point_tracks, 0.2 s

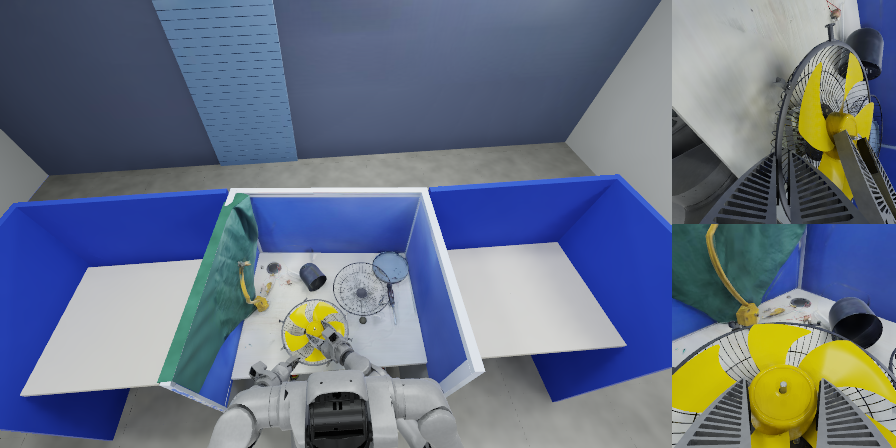R -87 460 1280, -54 -13 83, 74 -53 41, 73. L -162 563 1220, 36 -2 93, 34 -93 -15, 10. Camera 1421, -3 -63 -77
0: (330.5, 342.5, 1.180)
1: (307.6, 337.1, 1.261)
2: (324.0, 322.7, 1.299)
10: (281.5, 374.0, 1.108)
11: (298.1, 356.6, 1.218)
12: (295.8, 362.9, 1.223)

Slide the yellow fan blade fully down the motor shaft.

0: (330.5, 342.5, 1.181)
1: (306.0, 338.6, 1.258)
2: (325.5, 321.6, 1.303)
10: (281.5, 374.0, 1.108)
11: (297.9, 357.3, 1.219)
12: (296.0, 362.1, 1.222)
